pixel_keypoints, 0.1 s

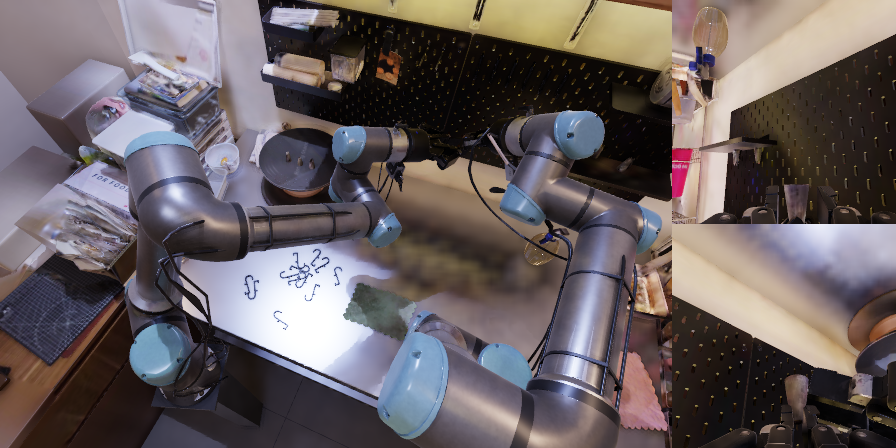R 319 -205 880, -23 -21 95, -95 26 -17, 10. L 299 -189 896, 91 -8 40, -30 -79 53, 31. Camera 1038, 0 -56 -83

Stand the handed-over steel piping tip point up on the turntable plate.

R666370500637371499629373501 L585384504620376502629394506
